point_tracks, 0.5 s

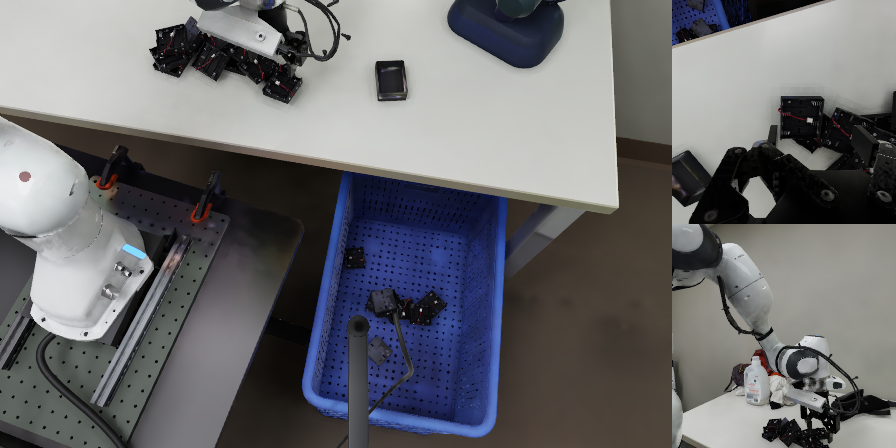R -119 -300 923, -1 39 92, -90 -40 16, 78. Camera 831, 0 -39 -92
0: (265.0, 15.1, 0.812)
1: (296.1, 73.9, 0.915)
2: (250.5, 55.7, 0.931)

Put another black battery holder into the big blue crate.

0: (267.0, 17.1, 0.811)
1: (298.4, 76.0, 0.913)
2: (253.2, 57.5, 0.930)
